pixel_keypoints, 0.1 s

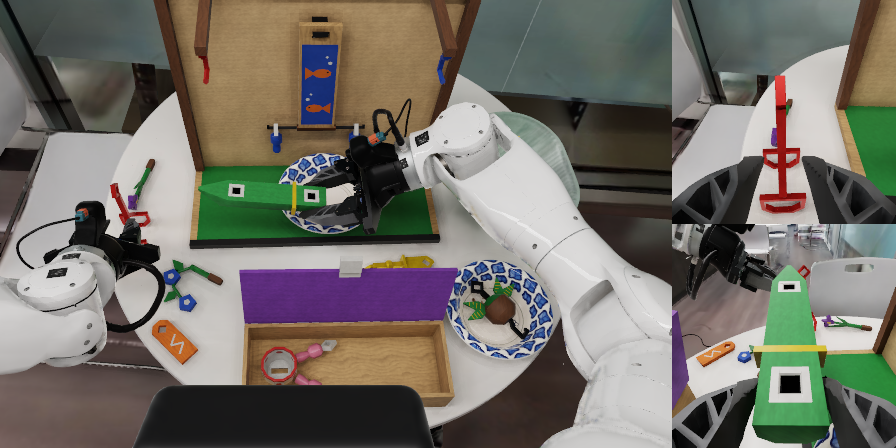R -44 -34 828, -94 21 28, -3 -84 54, 35. L -332 -3 841, -15 -47 87, 99 -8 13, 25. Camera 847, 6 -53 -84

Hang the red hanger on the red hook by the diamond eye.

R547439500471474512471458489 L267559502297495501270498502
